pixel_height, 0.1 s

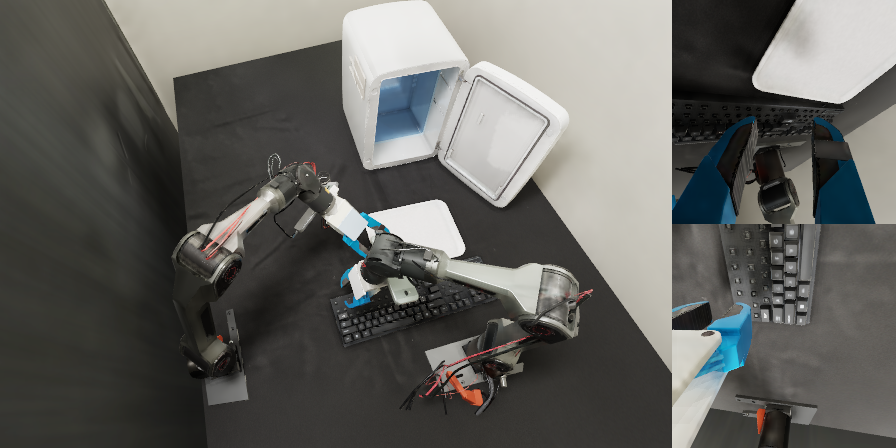R 18 874 282, -13 99 5, 28 9 -96, 31. L 95 844 400, 61 77 -18, 63 -33 71, 50. Camera 955, -1 88 48, 100 2 0

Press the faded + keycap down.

R349297098501500506519 L378244111500500500501
